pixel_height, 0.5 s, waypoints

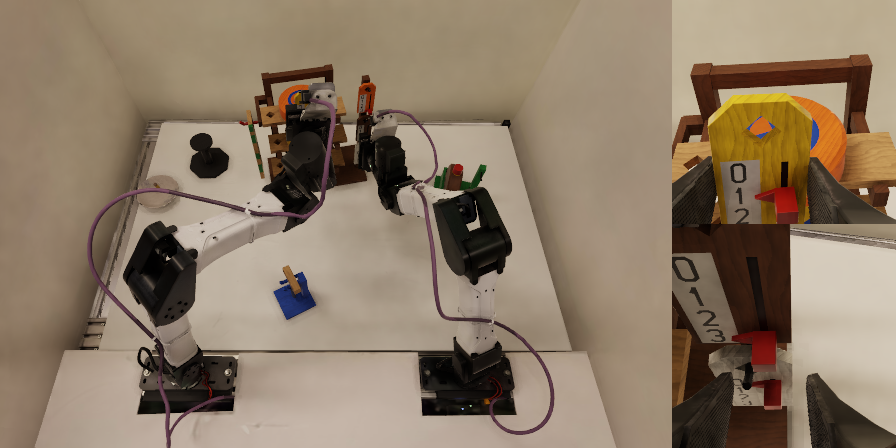R 94 826 720, -20 23 95, 98 2 20, 33. L -57 586 614, -17 -16 97, 98 6 18, 40. Camera 964, 1 86 50, 100 -1 0

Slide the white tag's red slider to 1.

R367154111495500498499 L305108378500500500498
